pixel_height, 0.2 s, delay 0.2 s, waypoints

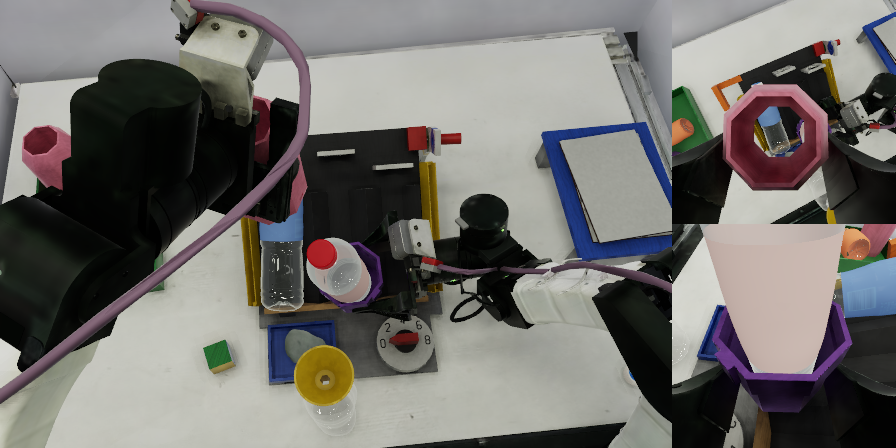R 17 782 290, -99 12 -11, -13 -13 98, 76. L -86 464 300, 31 50 81, 94 -2 -35, 76. Camera 888, -2 90 44, 100 2 0

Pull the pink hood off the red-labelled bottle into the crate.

R358281107499500499460 L172111364487441503459
